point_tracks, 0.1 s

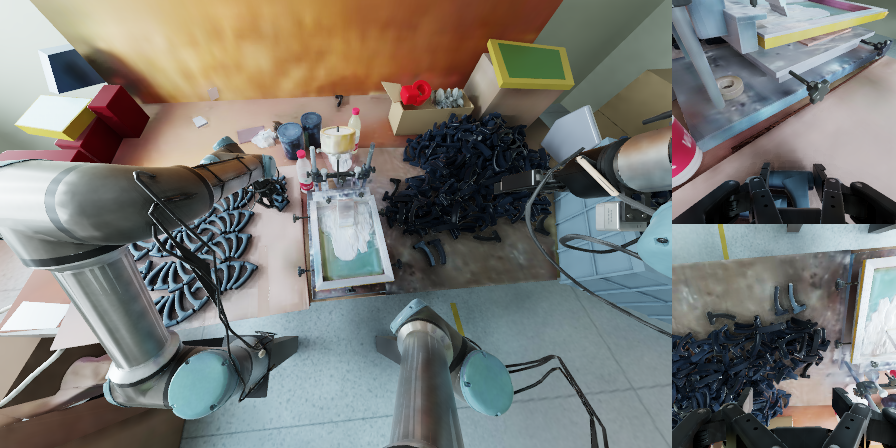R 393 -76 425, -2 1 100, -100 0 -2, 88. L -230 -80 849, 56 67 49, -53 74 -41, 51. Camera 747, 1 -46 -89
0: (588.2, 174.7, 0.305)
1: (539.8, 189.1, 0.426)
2: (491.6, 188.9, 0.423)
10: (262.9, 184.6, 0.790)
11: (278.1, 211.5, 0.834)
12: (288.5, 200.0, 0.863)

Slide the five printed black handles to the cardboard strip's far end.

10: (262.7, 183.7, 0.793)
11: (278.8, 209.7, 0.839)
12: (287.6, 199.9, 0.863)
